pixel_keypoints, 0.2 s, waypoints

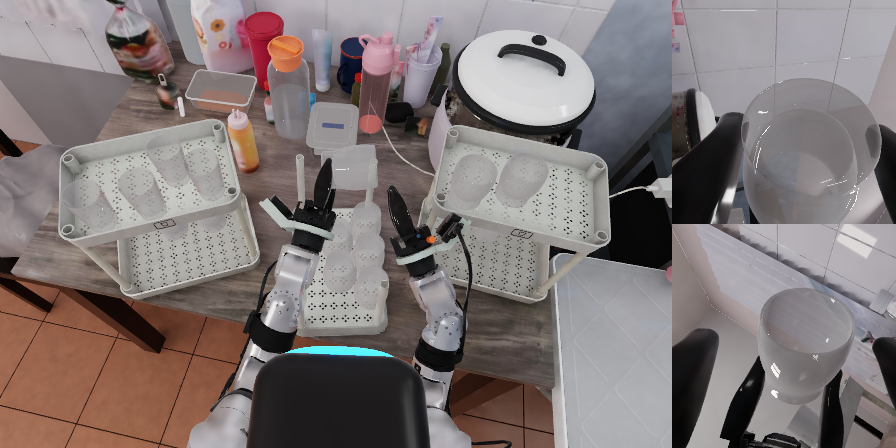R 88 -46 676, -39 -92 -2, 9 -6 99, 77. L -10 -83 691, 30 -95 13, -7 -16 -98, 59. Camera 907, 2 -51 -86

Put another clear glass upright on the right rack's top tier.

R582562500552457495550457502 L472527491495411494498426475
